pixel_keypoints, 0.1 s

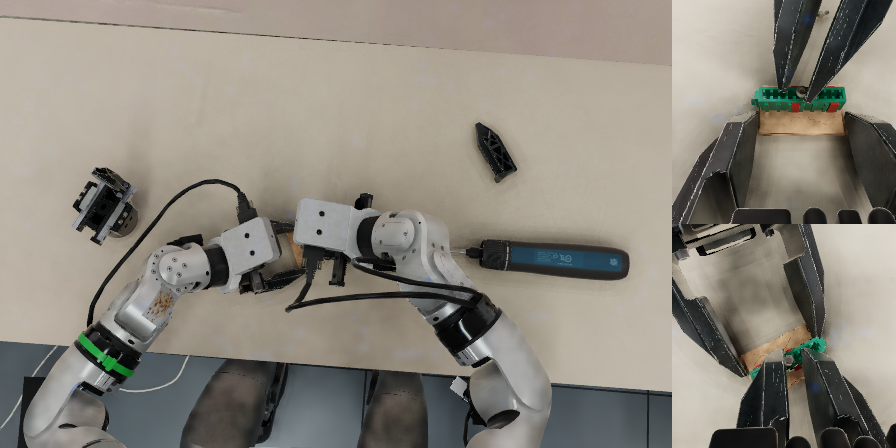R -32 21 996, -69 5 72, 13 -97 19, 10. L -50 32 1014, 81 -15 57, 31 93 -19, 49. Camera 1010, 0 -19 -98

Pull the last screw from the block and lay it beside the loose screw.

R547521500472542500474511500 L371565500462554504456523496
